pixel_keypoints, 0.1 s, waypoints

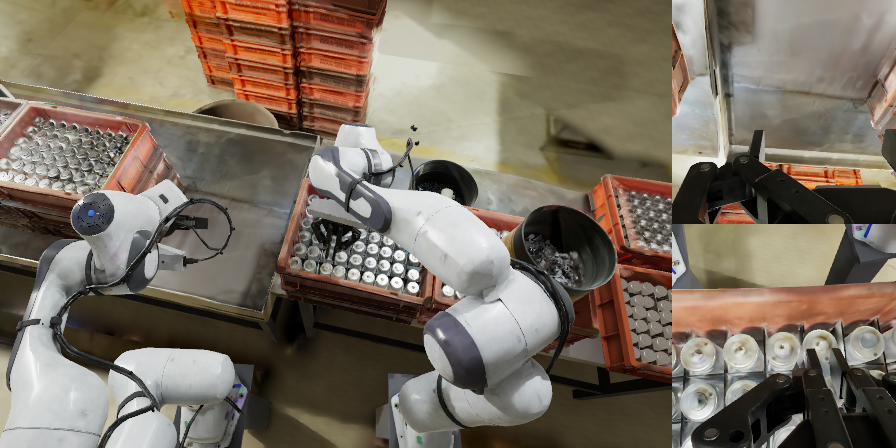R -13 80 969, -17 87 46, -96 -25 11, 14. L -376 -3 918, 2 4 100, -100 -7 3, 88. Camera 1192, 1 -49 -87

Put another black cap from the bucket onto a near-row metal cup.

R498494504495556503488553501
